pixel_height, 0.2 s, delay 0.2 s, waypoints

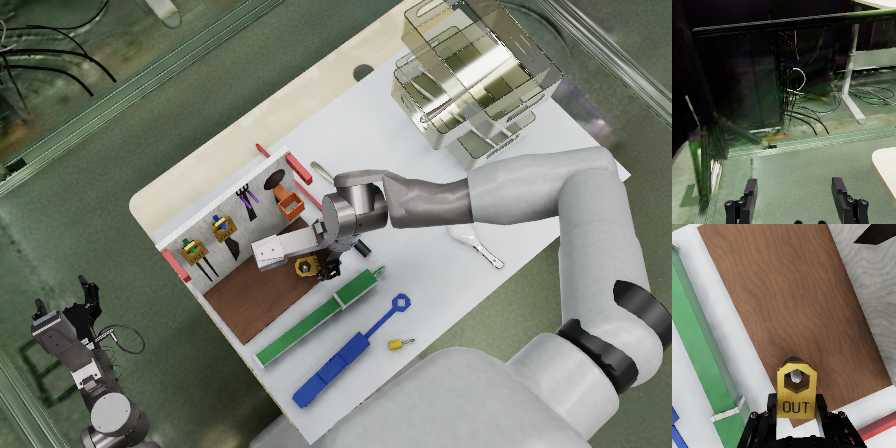R -31 1156 295, -22 97 -7, -28 1 96, 34. L -463 1087 224, -51 27 81, 85 3 53, 70. Camera 1206, 0 95 31, 100 0 0

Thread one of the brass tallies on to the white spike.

R320266035500500500466
